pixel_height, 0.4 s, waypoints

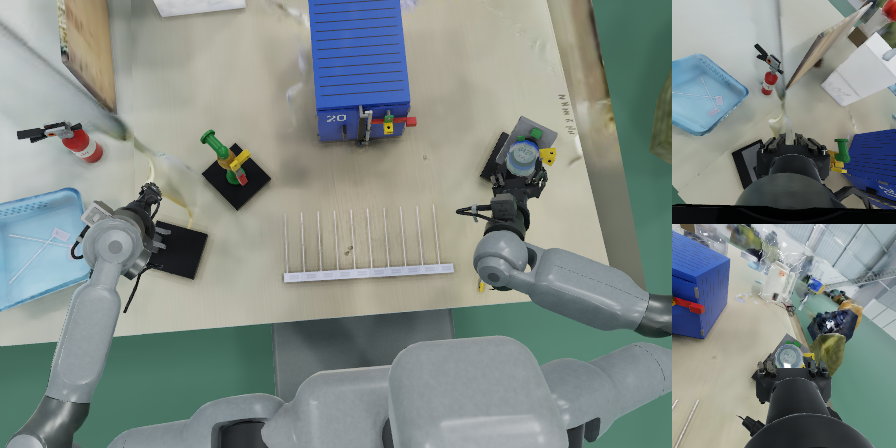R 390 1324 409, 31 55 77, 89 -45 -3, 66. L -387 1291 339, -9 82 57, 64 -39 66, 24. Camera 1492, 0 98 20, 100 0 0

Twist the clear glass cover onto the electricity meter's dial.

R522161169500500500459 L158188203501509504501
